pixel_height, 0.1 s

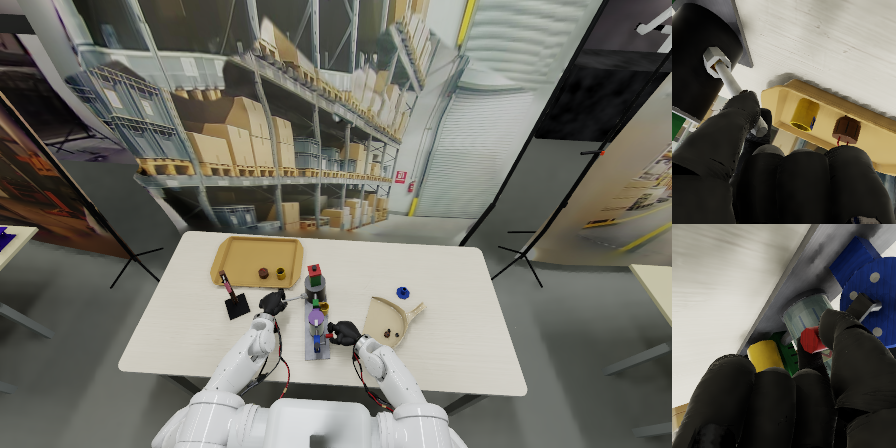R 10 1185 444, -89 46 -7, 8 -1 -100, 14, tips 19 -125 199, 17 -149 193, -3 -123 128, 10 -123 116, 29 -121 107. L -173 1143 576, 70 55 47, -56 0 83, 5, tips 10 140 212, 1 148 197, -14 122 126, 0 125 114, 14 123 106. Camera 1255, 2 75 66, 100 -3 0

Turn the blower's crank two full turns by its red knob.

R329336082500500501498t500500500 L286300112500500500495t500500500i500500500
